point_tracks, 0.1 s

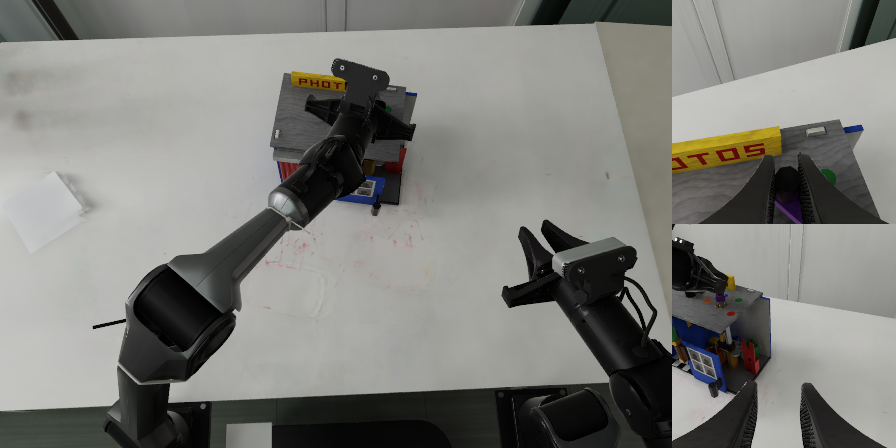R 258 14 693, -28 -70 66, 95 -28 12, 25. L 52 -196 853, 24 -57 79, 95 29 -8, 13. Camera 957, 1 -35 -94
0: (594.7, 310.5, 0.614)
1: (522.4, 239.9, 0.690)
2: (554.3, 230.1, 0.696)
10: (352.9, 131.8, 0.759)
11: (379.2, 101.6, 0.852)
12: (359.2, 95.9, 0.855)

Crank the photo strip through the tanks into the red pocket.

0: (594.7, 310.5, 0.614)
1: (522.3, 240.0, 0.690)
2: (554.4, 230.1, 0.696)
10: (353.0, 124.4, 0.736)
11: (377.9, 89.1, 0.825)
12: (365.2, 85.7, 0.827)
